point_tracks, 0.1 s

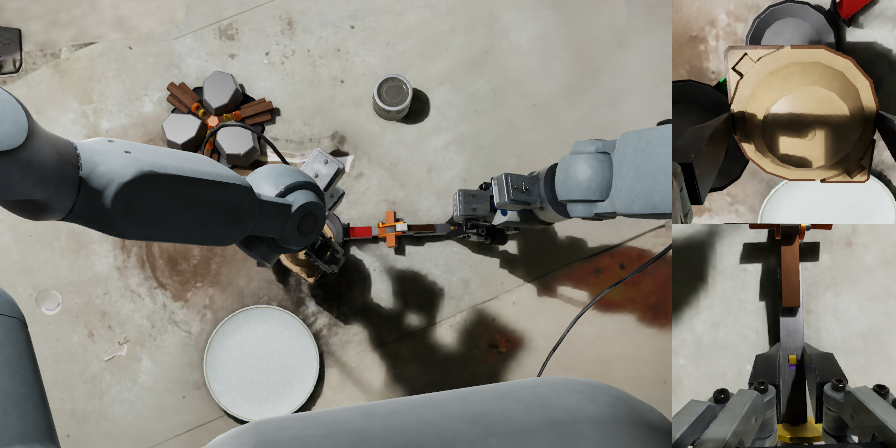R 179 7 1210, -48 20 86, -4 -98 20, 15. L -44 29 1127, 5 15 99, 82 56 -13, 86. Camera 1204, 0 -20 -98
0: (501.4, 211.7, 1.107)
1: (451.4, 239.2, 1.206)
2: (449.7, 217.2, 1.214)
10: (297.4, 232.2, 1.008)
11: (335.8, 264.7, 1.120)
12: (276.5, 223.4, 1.134)

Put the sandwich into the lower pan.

0: (501.4, 211.7, 1.107)
1: (451.2, 236.9, 1.207)
2: (449.9, 219.6, 1.213)
10: (300.3, 222.7, 1.021)
11: (335.6, 255.2, 1.134)
12: (280.5, 214.7, 1.146)
